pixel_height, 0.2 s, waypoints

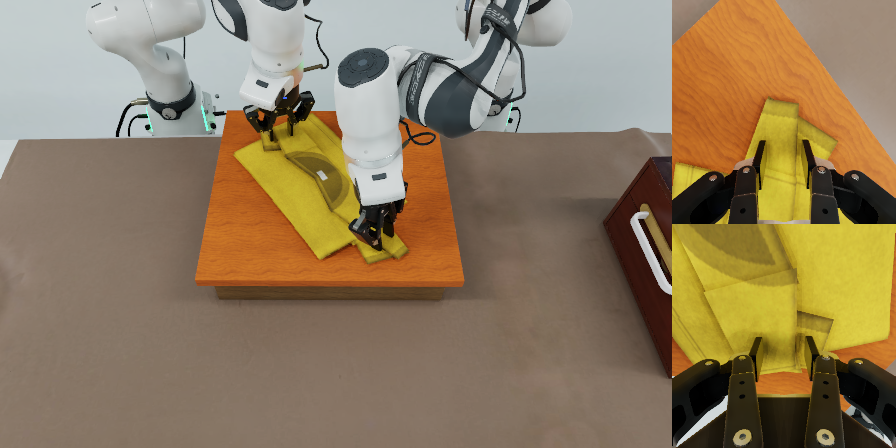R -107 729 775, -6 99 16, -93 0 -36, 40. L 90 741 519, 15 98 -10, -62 1 -78, 35. Camera 870, 1 80 59, 100 -1 0

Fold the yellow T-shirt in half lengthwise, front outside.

R280132141499500500461 L380239130500500500465
